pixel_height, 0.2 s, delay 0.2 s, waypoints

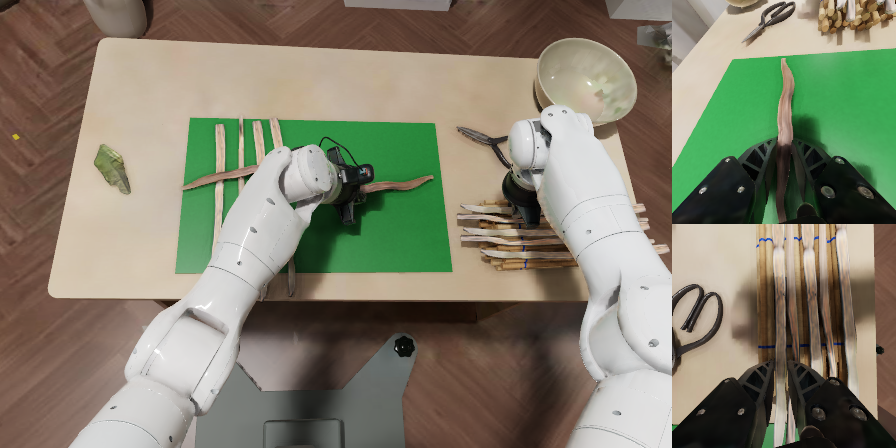R 422 833 361, 23 97 0, 3 0 -100, 14. L 121 865 409, 53 79 30, 22 21 -95, 15. Camera 890, 8 93 36, 100 -8 0

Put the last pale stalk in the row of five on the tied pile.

R511209055500500500486 L360190024500500500485
